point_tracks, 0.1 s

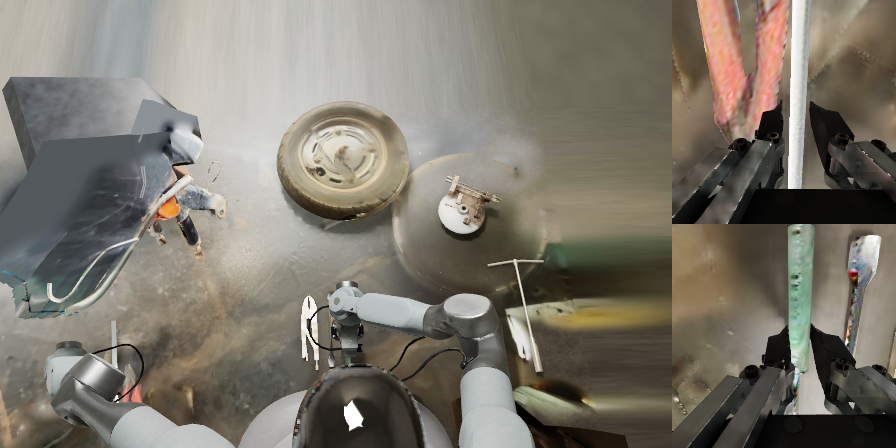R 33 357 1570, 1 51 86, -100 4 -2, 17. L -642 495 1519, 3 49 87, -98 17 -7, 21. Camera 1612, 0 -37 -93
0: (347.5, 329.3, 1.467)
1: (353.1, 342.5, 1.570)
2: (340.9, 343.0, 1.570)
10: (97.6, 385.0, 1.414)
11: (108.0, 395.7, 1.517)
12: (122.1, 393.0, 1.520)

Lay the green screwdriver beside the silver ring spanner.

0: (347.2, 329.7, 1.468)
1: (349.9, 343.3, 1.571)
2: (343.2, 343.5, 1.570)
10: (97.1, 385.6, 1.414)
11: (107.6, 396.2, 1.517)
12: (121.7, 393.6, 1.520)
